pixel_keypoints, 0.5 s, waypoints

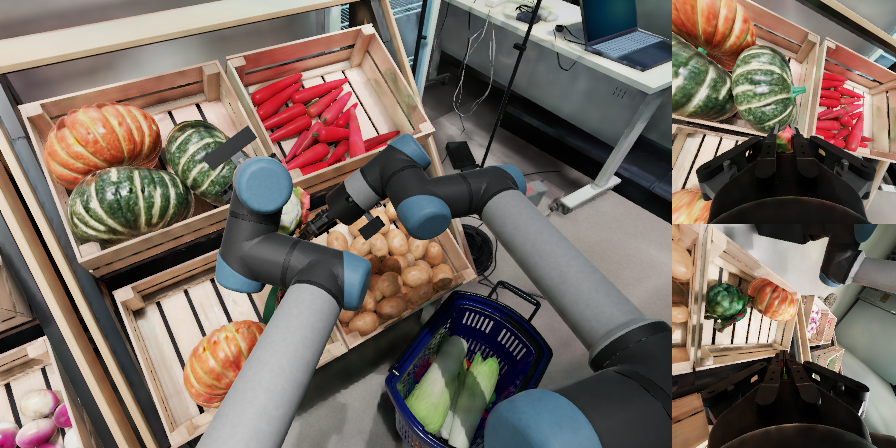R -77 37 827, -75 58 33, -29 16 -94, 1. L -178 -95 826, -29 -15 95, 77 -62 14, 16. Camera 1459, 0 -69 -73

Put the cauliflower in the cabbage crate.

R499486499457539494454542500 L411462502412445500397462500
